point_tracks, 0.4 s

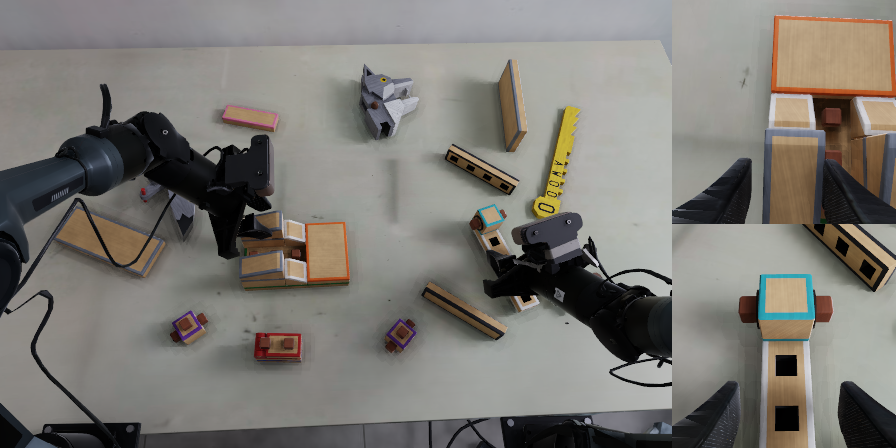R 261 42 724, -26 -29 92, 94 -29 17, 52. L -109 -8 710, 48 36 80, 7 89 -44, 40. Camera 717, 2 -44 -90
0: (567.5, 285.0, 0.614)
1: (489.9, 259.6, 0.718)
2: (532.4, 245.1, 0.730)
10: (204.6, 183.3, 0.614)
11: (261.6, 237.0, 0.697)
12: (261.5, 200.5, 0.724)

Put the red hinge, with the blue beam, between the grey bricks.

0: (567.5, 284.9, 0.614)
1: (489.3, 259.8, 0.718)
2: (533.0, 244.9, 0.731)
10: (191.5, 178.1, 0.598)
11: (251.1, 233.3, 0.682)
12: (250.9, 196.5, 0.708)
